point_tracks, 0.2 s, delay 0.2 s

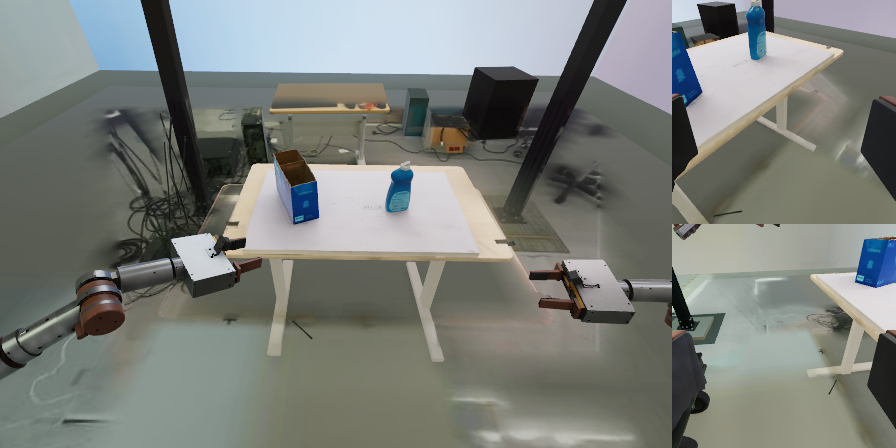R 474 150 739, -97 3 25, 18 -64 75, 72. L -203 67 737, 76 -14 64, 61 52 -60, 72. Base. Camera 751, 1 -76 -65
0: (602.2, 289.9, 0.709)
1: (547.4, 305.3, 0.704)
2: (535.2, 273.7, 0.773)
10: (193.5, 264.7, 0.660)
11: (256.8, 264.8, 0.709)
12: (239.3, 242.0, 0.764)
base: (0.000, 0.000, 0.000)

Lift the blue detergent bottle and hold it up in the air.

0: (602.1, 290.0, 0.709)
1: (547.3, 305.4, 0.705)
2: (535.1, 273.8, 0.773)
10: (193.4, 264.8, 0.660)
11: (256.8, 265.0, 0.709)
12: (239.3, 242.2, 0.765)
base: (0.009, -0.004, 0.003)
